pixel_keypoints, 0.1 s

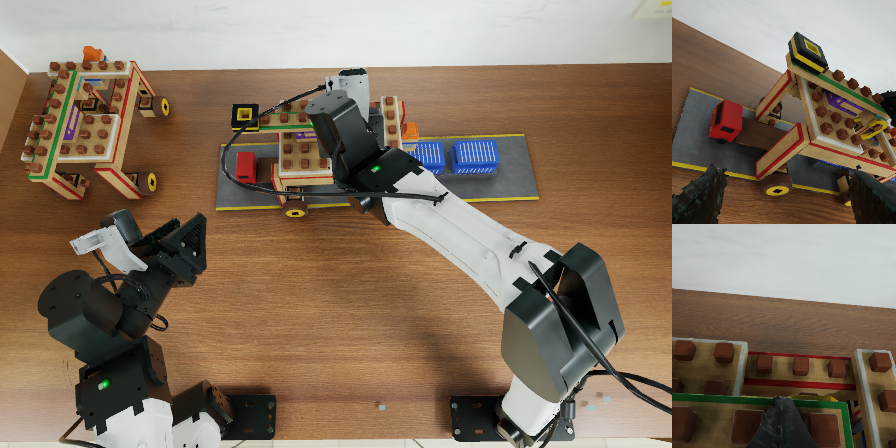R 21 -188 685, -2 -64 77, 100 -8 -4, 0. L -222 1 592, 27 -78 56, 82 -12 -56, 60. Camera 785, -1 -36 -93

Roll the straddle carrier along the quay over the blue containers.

R531389506522339507534337506 L306609500368495497333506502
